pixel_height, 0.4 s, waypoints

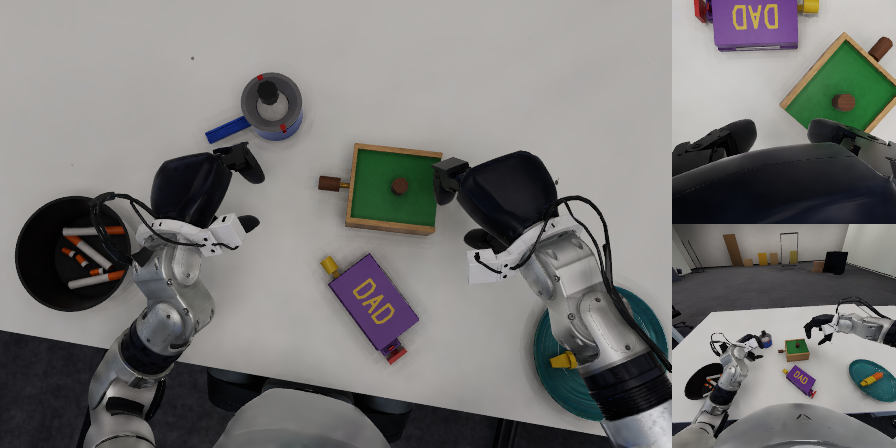R 138 611 71, -27 95 -15, -57 -3 82, 39, tips -21 56 120, -21 110 120, -53 46 56. L -99 655 98, 55 83 -2, 13 -7 99, 38, tips 9 60 125, 14 114 123, 51 52 62. Camera 751, 0 99 10, 100 0 0

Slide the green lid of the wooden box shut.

R459217142500500500507t500501500i500499500 L248199096499499500506t500500500i500500500
